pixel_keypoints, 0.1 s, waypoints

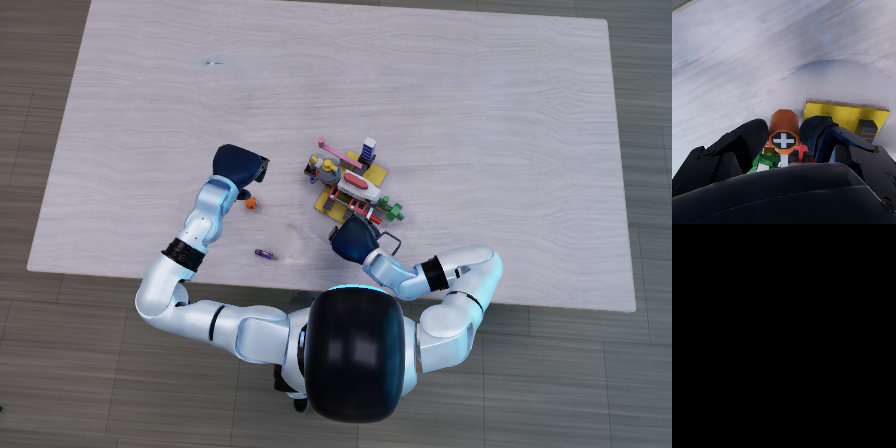R 47 36 903, 19 1 98, -90 -40 17, 22, tips -16 75 127, -16 106 125, -51 51 54. L -176 -82 846, -1 25 97, 53 -82 22, 26, tips 2 65 127, 3 98 131, 43 43 56. Camera 996, 0 -23 -97

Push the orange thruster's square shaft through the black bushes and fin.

R509526515519526517511520511m500500500 L404408500424427501410457499t500501500i500498499m500500500
